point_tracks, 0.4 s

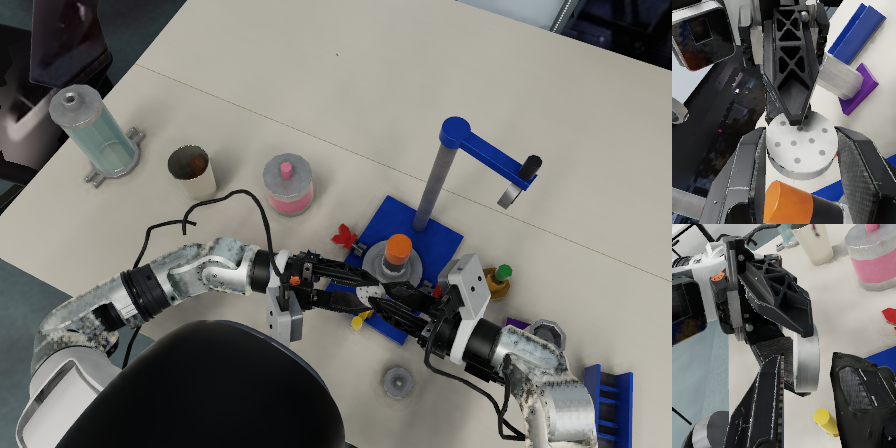R 54 83 572, -83 -35 43, 55 -43 71, 23. L 36 81 578, 98 20 -8, -11 81 57, 34. Camera 697, 0 -40 -92
0: (482.1, 343.7, 0.521)
1: (373.5, 306.5, 0.557)
2: (391.8, 286.3, 0.588)
10: (267.7, 272.5, 0.588)
11: (363.5, 309.9, 0.594)
12: (370.4, 275.8, 0.563)

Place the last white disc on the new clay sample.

0: (482.3, 343.7, 0.521)
1: (373.5, 306.8, 0.557)
2: (392.2, 286.2, 0.588)
10: (265.9, 266.6, 0.587)
11: (362.7, 300.1, 0.593)
12: (369.0, 266.7, 0.571)
